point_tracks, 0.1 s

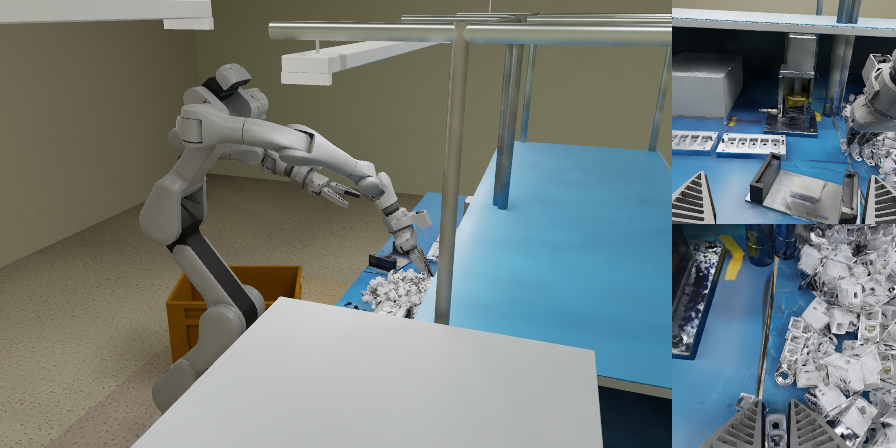R 302 166 1924, 50 85 13, -30 31 -90, 18. L 57 -85 2127, 87 45 -18, -34 30 -89, 119. Camera 848, 0 -94 -34
0: (410.8, 243.6, 1.909)
1: (429.7, 272.7, 1.941)
2: (427.8, 277.2, 1.907)
10: (322.7, 185.6, 2.149)
11: (345.4, 205.5, 2.065)
12: (357.7, 195.3, 2.189)

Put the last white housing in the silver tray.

0: (410.9, 243.7, 1.908)
1: (429.5, 273.6, 1.934)
2: (428.2, 276.6, 1.911)
